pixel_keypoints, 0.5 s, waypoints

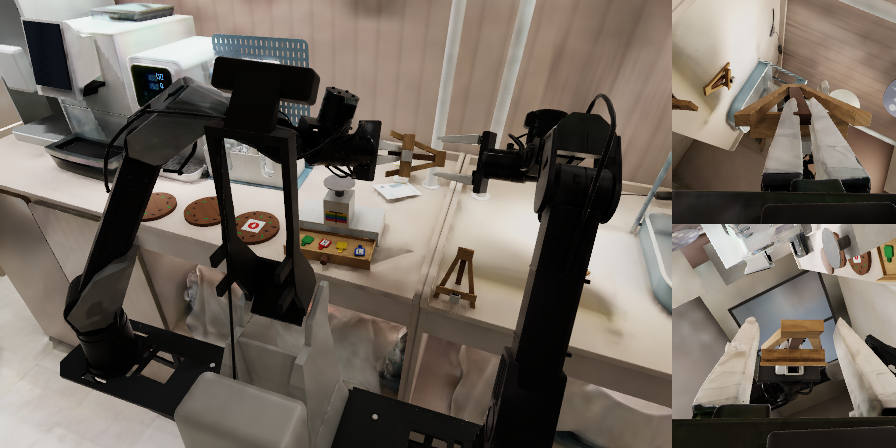R 212 -134 824, -82 -19 54, -9 98 20, 58. L 115 -135 793, 79 -4 61, 10 -97 -20, 12. Camera 652, 0 -81 -59

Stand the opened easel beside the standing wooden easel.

R666410501606387505603416496 L511391499560389500559405498
